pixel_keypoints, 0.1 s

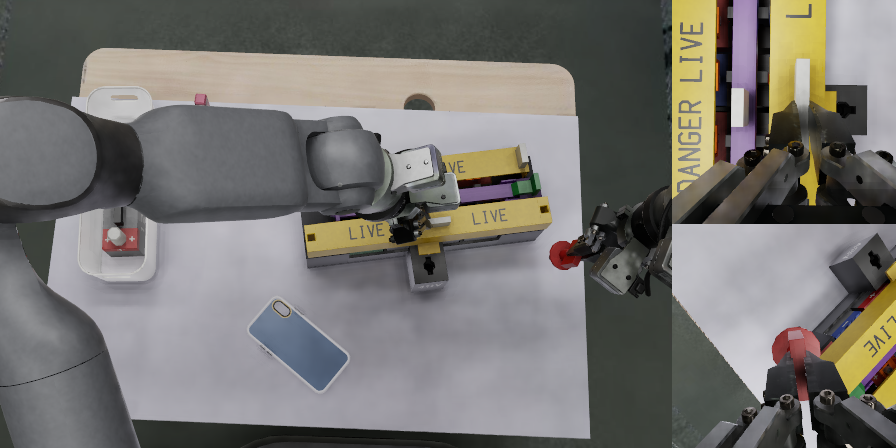R 306 39 1077, -31 24 92, -84 -52 -14, 9. L 124 -2 1136, 42 19 89, 12 96 -26, 8. Camera 1230, 0 -26 -97

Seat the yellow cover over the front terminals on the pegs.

R796513500743551499731539500 L559473506591511507589490505
